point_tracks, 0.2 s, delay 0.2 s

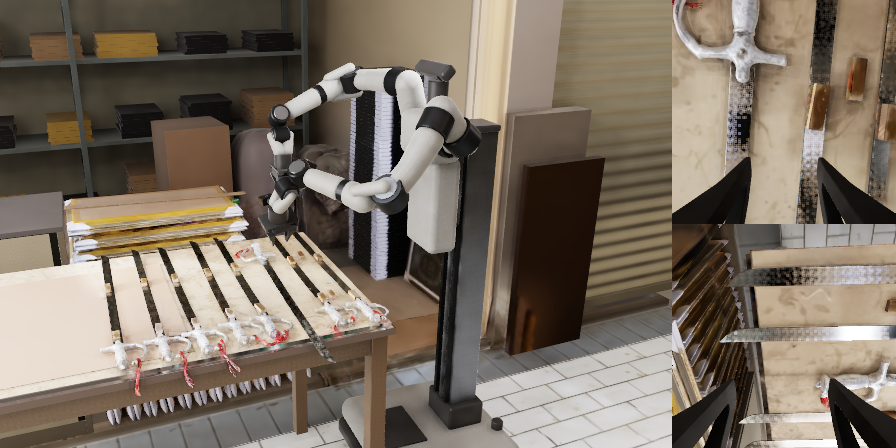R -171 -102 2189, 0 94 35, 33 33 -88, 59. L -169 48 1978, -3 72 69, 90 -28 34, 41. Camera 819, 0 -94 -34
0: (283.2, 157.7, 2.148)
1: (281.1, 189.7, 2.225)
2: (287.5, 196.6, 2.154)
10: (278.1, 210.2, 1.895)
11: (288.8, 237.0, 1.988)
12: (269.7, 243.0, 1.967)

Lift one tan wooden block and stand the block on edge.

0: (287.1, 168.2, 2.120)
1: (284.7, 200.3, 2.197)
2: (291.4, 207.7, 2.126)
10: (290.1, 218.7, 1.849)
11: (298.8, 236.4, 1.961)
12: (280.2, 245.2, 1.940)
